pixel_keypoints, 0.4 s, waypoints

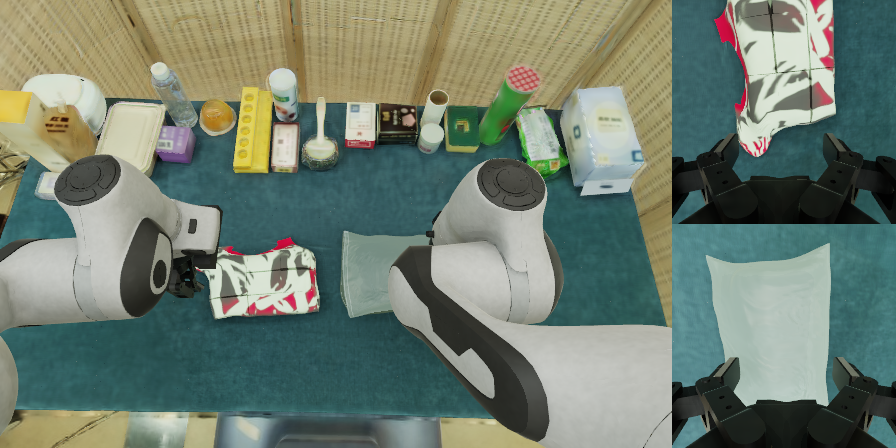R 178 76 732, -1 36 93, -2 93 -36, 82. L -243 71 739, 6 36 93, -2 93 -36, 75. Camera 852, 1 -36 -93

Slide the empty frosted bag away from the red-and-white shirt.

R628536420603524436608618429 L323531423346611431355520439
